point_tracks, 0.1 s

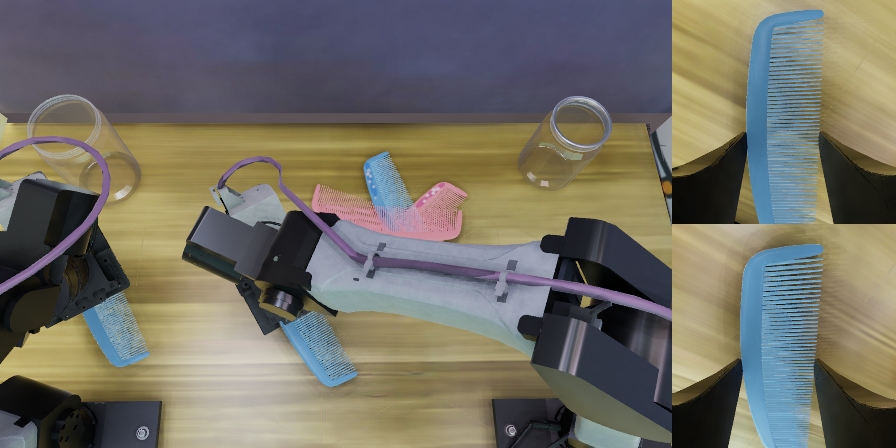R -57 98 692, -16 10 98, 87 -46 18, 53. L -306 76 673, -26 -9 96, 87 -46 19, 54. Camera 717, 1 -36 -93
0: (300.6, 305.2, 0.574)
1: (266.7, 314.3, 0.686)
2: (316.8, 286.5, 0.699)
10: (71.9, 307.3, 0.558)
11: (119.6, 270.3, 0.681)
12: (63.6, 298.4, 0.666)

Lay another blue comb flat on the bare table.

0: (301.8, 304.1, 0.574)
1: (271.3, 310.7, 0.687)
2: (314.3, 287.4, 0.698)
10: (71.7, 307.3, 0.558)
11: (115.7, 272.3, 0.680)
12: (67.8, 296.4, 0.667)
